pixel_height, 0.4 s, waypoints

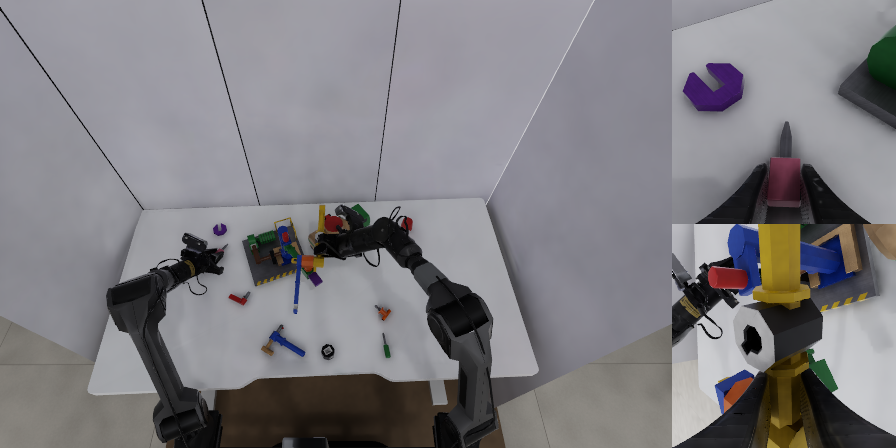R -43 871 502, -74 66 16, 67 73 11, 16. L -382 1055 600, 36 60 71, 89 1 -46, 18. Camera 1071, 0 83 56, 100 1 0

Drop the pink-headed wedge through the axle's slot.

R321251201500500500484 L217254016500499501482
